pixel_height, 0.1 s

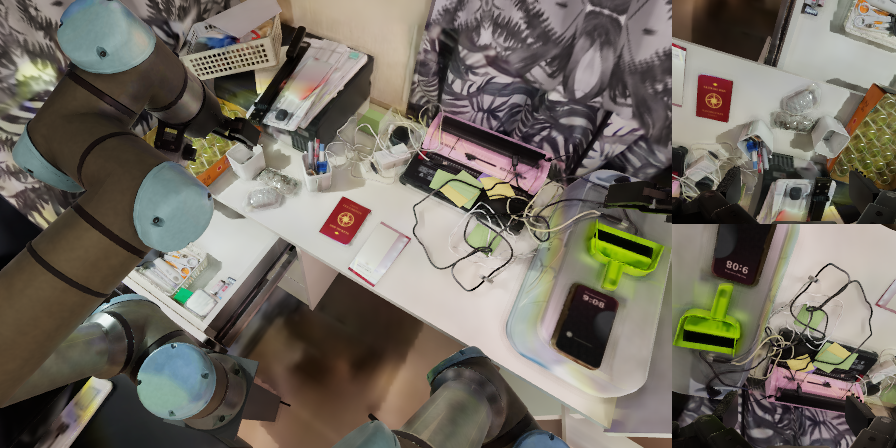R 457 457 290, 9 87 48, -97 -3 24, 87. L -196 489 460, 10 91 41, -96 -1 27, 88. Camera 873, 0 87 50, 100 0 0

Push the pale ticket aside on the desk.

L270154336492506504488
